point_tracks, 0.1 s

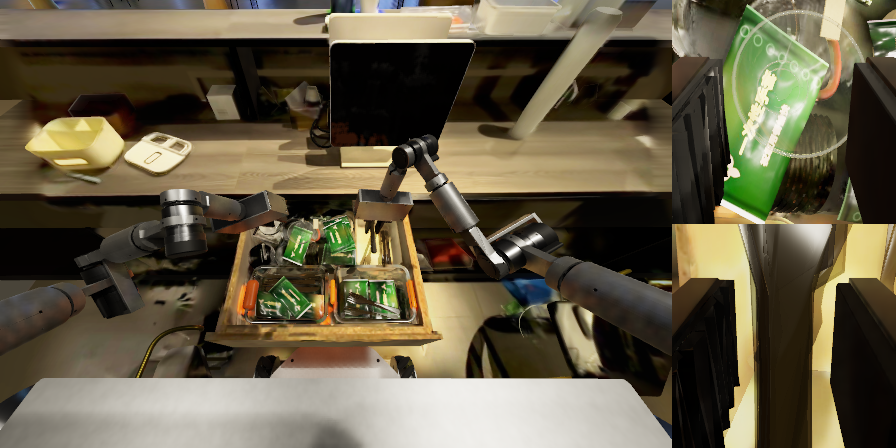R 117 14 738, -9 53 84, 100 5 7, 24. L -164 -12 629, 23 8 97, 93 -32 -19, 30. Base. Head 0 57. Camera 585, 0 -54 -84
0: (381.8, 206.1, 0.637)
1: (365.5, 228.0, 0.736)
2: (378.9, 228.7, 0.740)
10: (250.6, 214.2, 0.513)
11: (284.5, 216.5, 0.624)
12: (268.7, 222.5, 0.634)
base: (0.000, 0.000, 0.000)
head: (0.000, 0.998)

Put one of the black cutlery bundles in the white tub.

0: (377.7, 213.5, 0.677)
1: (364.2, 233.1, 0.777)
2: (373.6, 233.7, 0.779)
10: (250.6, 214.1, 0.513)
11: (284.3, 216.6, 0.624)
12: (268.9, 222.4, 0.634)
